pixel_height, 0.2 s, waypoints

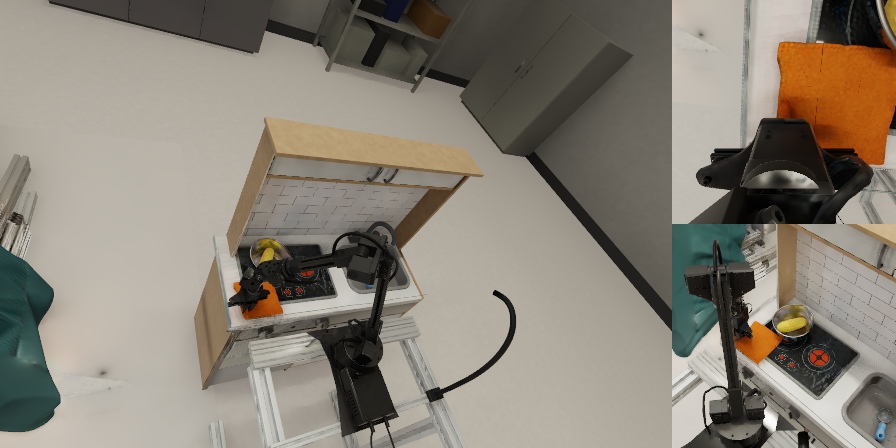R 130 838 458, 0 100 0, 89 0 45, 9. Camera 916, 31 68 67, 91 -41 0

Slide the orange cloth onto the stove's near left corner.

R244306080501500501491
